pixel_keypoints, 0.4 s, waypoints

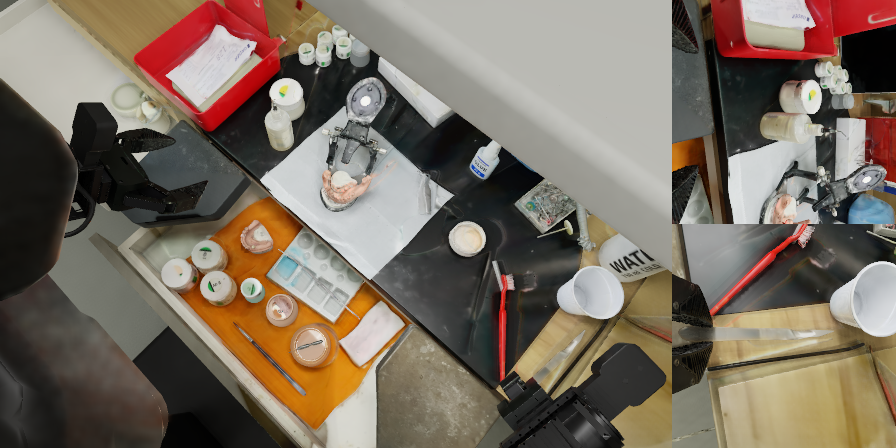R 266 241 664, 25 13 96, 63 73 -26, 15. L -226 -104 783, 63 -27 73, 63 72 -28, 95. Camera 761, 0 -34 -94

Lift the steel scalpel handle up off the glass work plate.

R705788492686744490696761496
